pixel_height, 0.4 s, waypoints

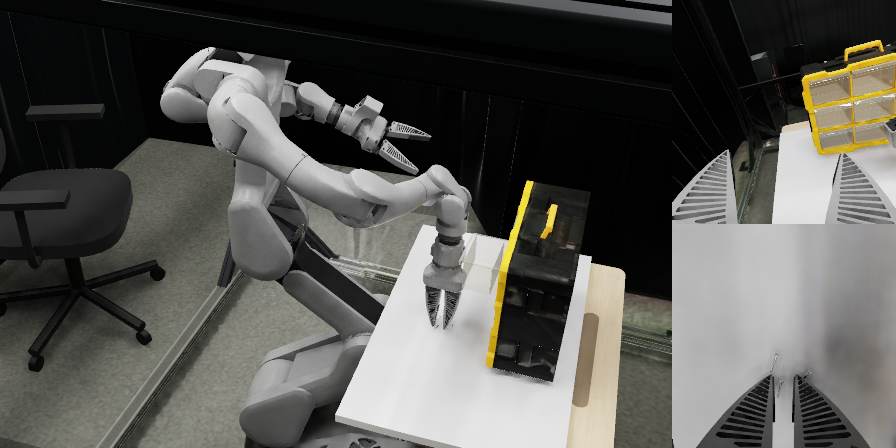R 263 1324 1498, -3 99 -10, 93 -1 -38, 22. L 226 1031 1840, 91 37 -21, -31 26 -91, 119. Base. Camera 1340, 0 56 83, 100 0 0

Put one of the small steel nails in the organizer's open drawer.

R440321016500500500478 L421154309 B500500500
